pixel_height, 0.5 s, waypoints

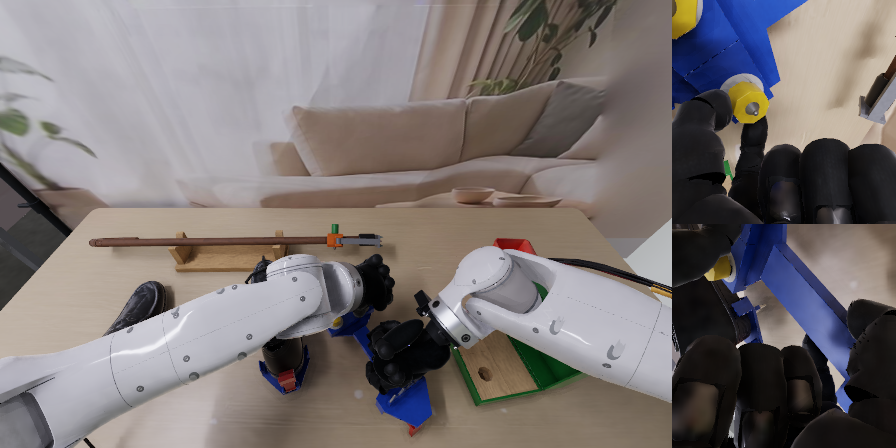R 77 545 181, -10 98 17, 89 1 45, 26, tips -11 -131 202, 8 -165 202, -4 -124 119, -5 -129 104, 21 -117 96. L 62 533 282, 1 99 -11, 68 7 73, 15, tips -12 144 202, 9 159 186, -4 128 108, 4 136 94, 15 128 80. Camera 622, -1 72 70, 100 1 0

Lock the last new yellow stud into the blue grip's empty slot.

R381360075500500499474t500500500i500500500m500500500r500500500l500500500 L365307088500540499485t503506497i504485487l500500500
